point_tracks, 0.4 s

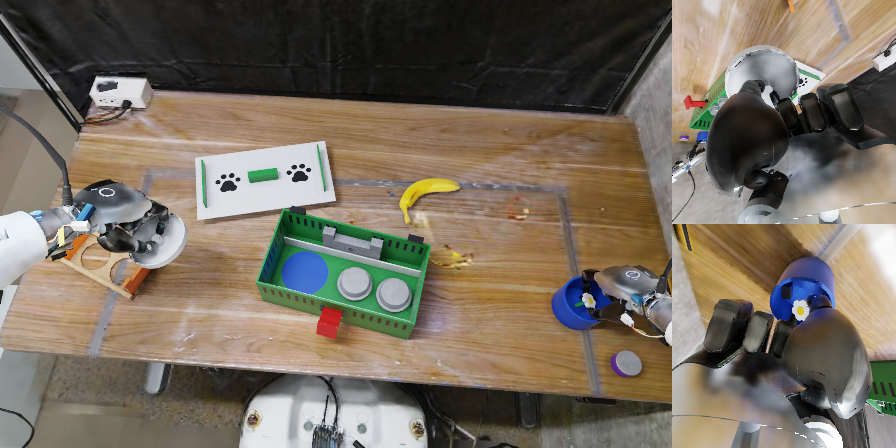R 524 159 1009, -2 43 90, -7 90 -43, 27, tips -28 -143 239, -26 -180 240, -7 -144 142, 13 -146 137, 32 -150 128. L -321 26 874, 17 49 86, 23 -87 44, 13, tips -30 157 228, -32 179 230, -12 153 144, 5 159 133, 24 162 123. Camera 1038, 0 -46 -89
0: (621.2, 282.1, 0.901)
1: (587.6, 290.2, 1.019)
2: (591.2, 312.1, 0.999)
3: (-0.028, -0.143, 0.239)
4: (-0.026, -0.180, 0.240)
5: (-0.007, -0.144, 0.142)
6: (0.013, -0.146, 0.137)
7: (0.032, -0.150, 0.128)
10: (120.3, 203.4, 0.771)
11: (160.6, 230.3, 0.881)
12: (153.4, 246.5, 0.867)
13: (-0.030, 0.157, 0.228)
14: (-0.032, 0.179, 0.230)
15: (-0.012, 0.153, 0.144)
16: (0.005, 0.159, 0.133)
17: (0.024, 0.162, 0.123)

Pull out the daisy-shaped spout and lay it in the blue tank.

0: (621.0, 282.0, 0.901)
1: (587.0, 287.1, 1.022)
2: (591.4, 314.6, 0.996)
3: (-0.029, -0.139, 0.240)
4: (-0.027, -0.183, 0.241)
10: (120.4, 203.4, 0.771)
11: (159.2, 233.5, 0.878)
12: (154.8, 243.3, 0.870)
